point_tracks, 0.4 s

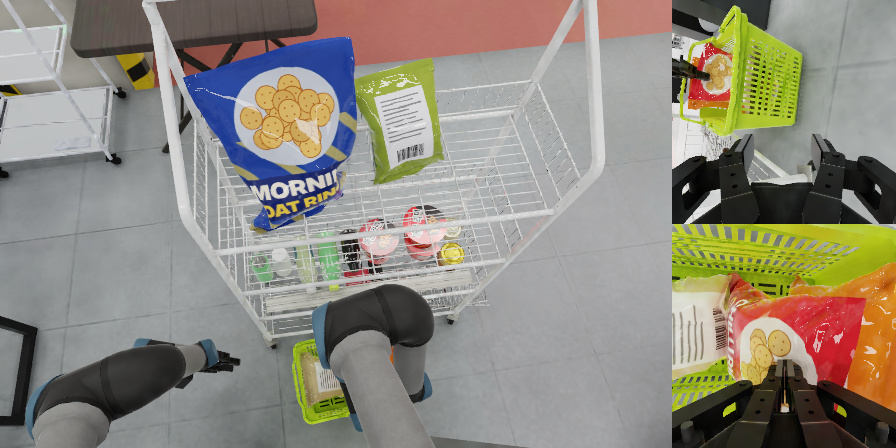R 94 471 1376, 24 35 91, 93 -34 -11, 1. L -336 455 1388, 84 29 45, -54 55 64, 50. Camera 1651, 1 -42 -91
0: (358.3, 369.6, 1.267)
1: (362.3, 372.3, 1.377)
2: (368.6, 370.3, 1.375)
10: (195.0, 359.5, 1.333)
11: (227.8, 368.7, 1.410)
12: (236.1, 361.2, 1.365)

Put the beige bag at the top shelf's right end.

0: (359.0, 369.1, 1.269)
1: (363.2, 371.7, 1.379)
2: (369.1, 369.9, 1.377)
10: (195.0, 359.5, 1.333)
11: (227.8, 368.7, 1.410)
12: (236.0, 361.2, 1.366)
